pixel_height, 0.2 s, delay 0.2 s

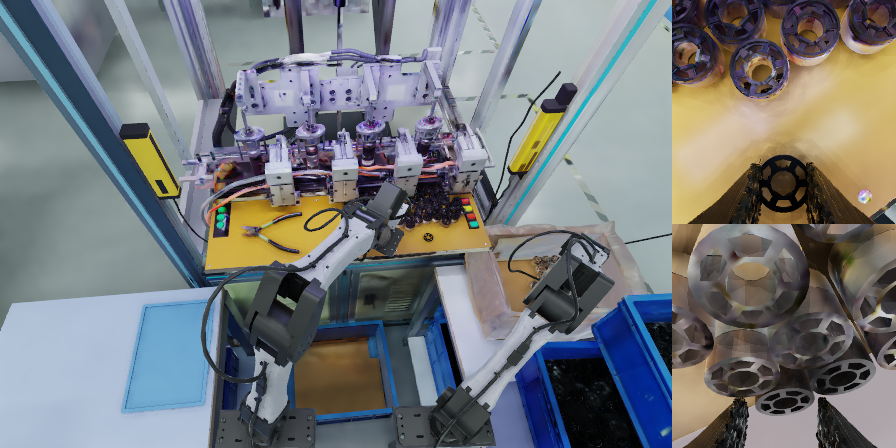R 550 974 360, -9 92 -37, 83 -14 -54, 36. L 120 793 500, 25 88 41, 86 0 -52, 23. Camera 1015, 0 82 57, 100 0 0

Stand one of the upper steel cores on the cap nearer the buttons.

R540320040500500500499 L383239221500500500495
